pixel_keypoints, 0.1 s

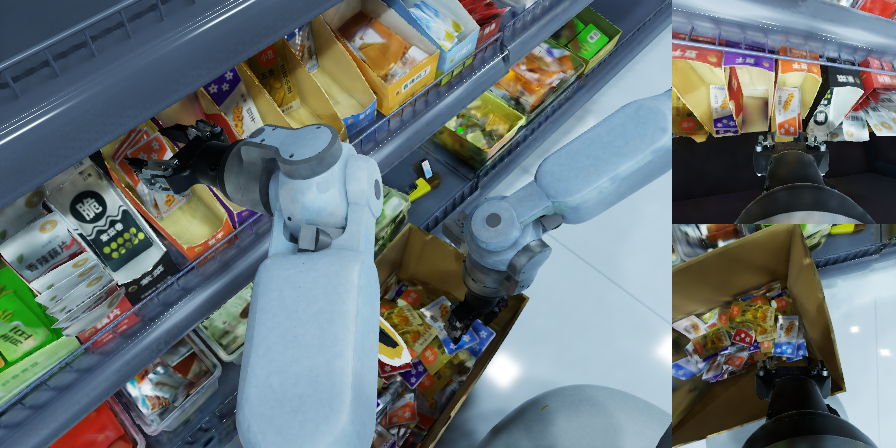R 231 186 926, 6 60 80, 85 -45 27, 66. L -236 -96 671, -78 -23 59, -56 68 -48, 57. Camera 1179, 0 -53 -85

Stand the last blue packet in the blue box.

R644610500612681499653642501 L373412506291417507332364504
